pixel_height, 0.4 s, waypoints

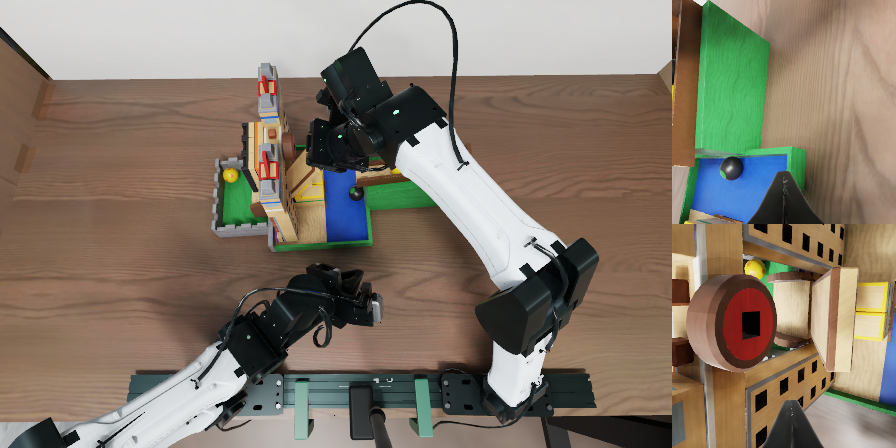R -46 567 327, -54 81 22, 84 54 8, 0. L 26 664 147, 65 51 56, 12 67 -73, 0. Camera 806, -2 94 34, 100 2 0

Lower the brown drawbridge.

R314163219497498498500 L357274142500500500500
